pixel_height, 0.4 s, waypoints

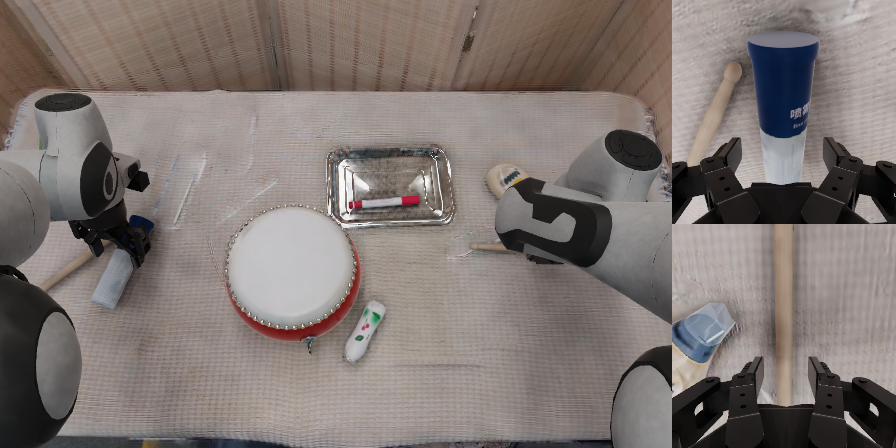R 363 831 310, 0 100 -1, -5 -1 -100, 40. L -413 826 285, -11 93 -36, 96 1 -28, 72. Camera 873, -1 92 39, 100 1 0

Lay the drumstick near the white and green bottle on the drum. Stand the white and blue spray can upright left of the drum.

R531245030500500500501 L121260034500500499499
